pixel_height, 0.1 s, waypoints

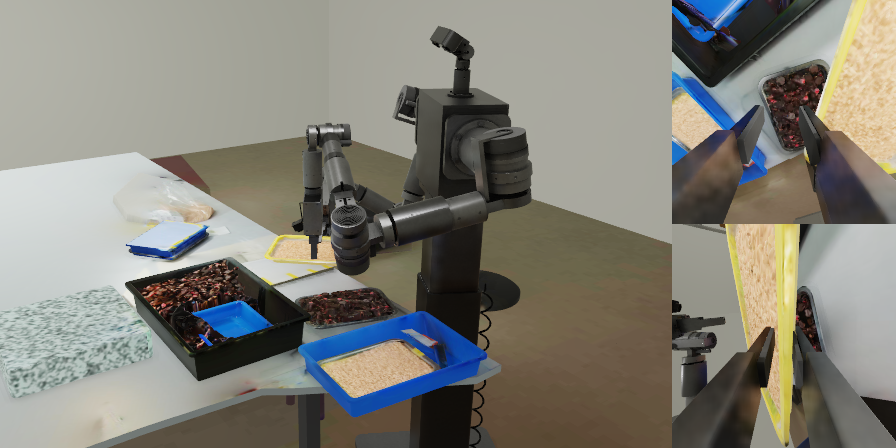R -47 717 1821, -13 49 -86, 9 87 49, 12. L -55 661 1607, 1 100 0, 1 0 100, 29. Camera 863, 0 34 94, 100 0 0

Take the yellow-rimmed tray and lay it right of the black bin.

R310235149500523500488 L320266189500498500500
